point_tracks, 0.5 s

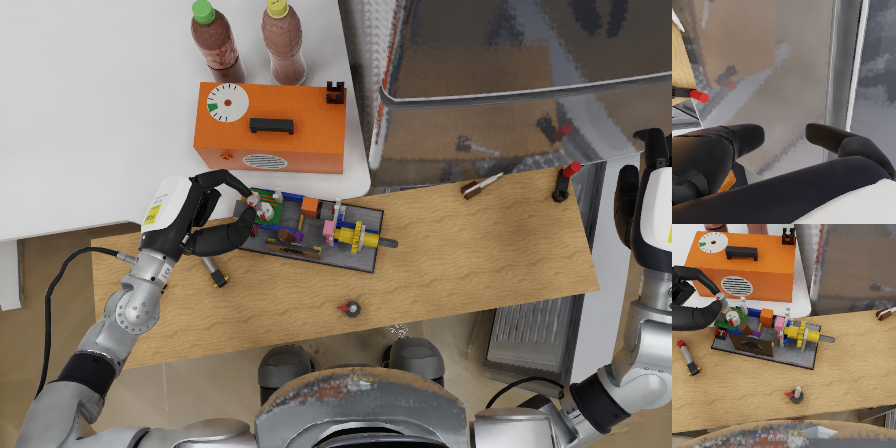R 374 -86 643, 1 -66 75, -4 -75 -65, 36, tips -19 97 190, -19 146 197, -18 100 111, -38 101 108, -57 106 101. L -131 -33 786, 89 -17 42, -23 -97 10, 14, tips 10 106 187, 12 136 192, 12 102 112, 31 108 109, 49 113 101. Camera 891, 0 -21 -98
0: (684.6, 217.0, 0.552)
1: (628.7, 173.2, 0.661)
2: (643.7, 135.6, 0.624)
3: (-0.019, 0.097, 0.190)
4: (-0.019, 0.146, 0.197)
5: (-0.018, 0.100, 0.111)
6: (-0.038, 0.101, 0.108)
7: (-0.057, 0.106, 0.101)
10: (169.5, 214.8, 0.736)
11: (248.0, 191.7, 0.788)
12: (252.7, 213.0, 0.785)
13: (0.010, 0.106, 0.187)
14: (0.012, 0.136, 0.192)
15: (0.012, 0.102, 0.112)
16: (0.031, 0.108, 0.109)
17: (0.049, 0.113, 0.101)

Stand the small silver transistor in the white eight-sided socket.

0: (684.4, 217.1, 0.552)
1: (627.9, 174.5, 0.662)
2: (644.1, 134.2, 0.623)
3: (-0.019, 0.098, 0.189)
6: (-0.038, 0.101, 0.107)
10: (176.4, 215.8, 0.754)
11: (254.2, 196.0, 0.800)
12: (257.0, 208.4, 0.799)
13: (0.010, 0.105, 0.187)
